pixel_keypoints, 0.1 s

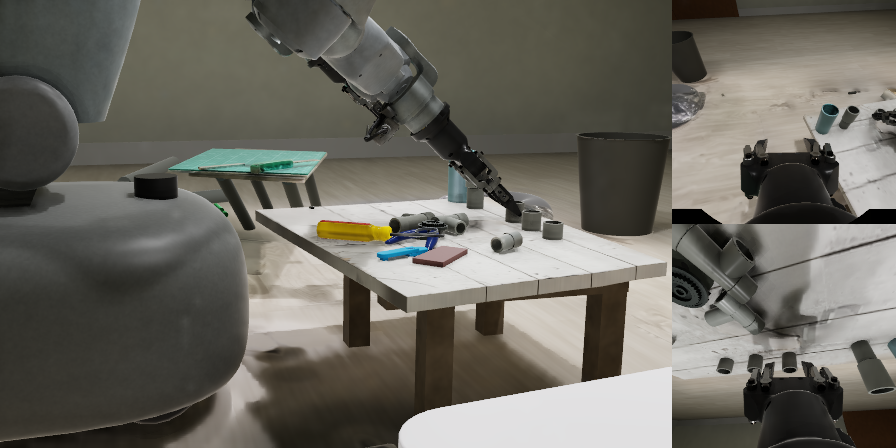R 267 -26 1271, 70 69 20, -9 -19 98, 49. L 103 -187 1546, 70 69 20, 9 19 -98, 65. Camera 459, 0 -98 -19

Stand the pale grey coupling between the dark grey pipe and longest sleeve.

R610369478671459478655447483 L510281500558353498551348502
